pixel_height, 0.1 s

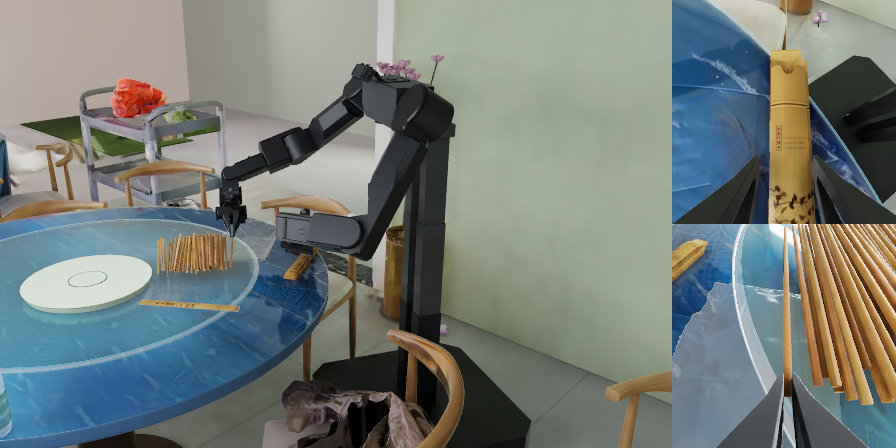R -340 760 1991, 11 58 -80, -99 0 -14, 6. L -98 788 1894, 18 77 61, 96 0 -28, 42. Base. Camera 813, 0 34 94, 100 0 0

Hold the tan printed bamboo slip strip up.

R232232061502500499494 L305253025500500500480 B500500500
